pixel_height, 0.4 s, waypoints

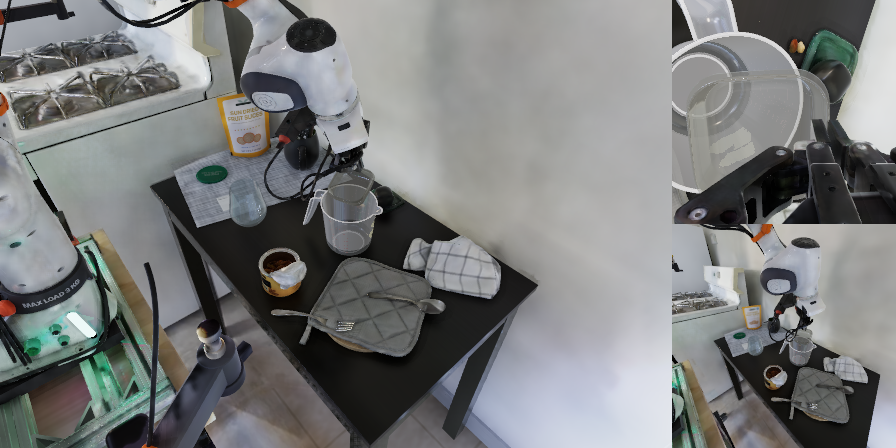R 42 496 752, 23 90 38, 47 -44 76, 2. Camera 691, 0 66 75, 100 1 0

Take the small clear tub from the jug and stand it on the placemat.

R299138203489449499498
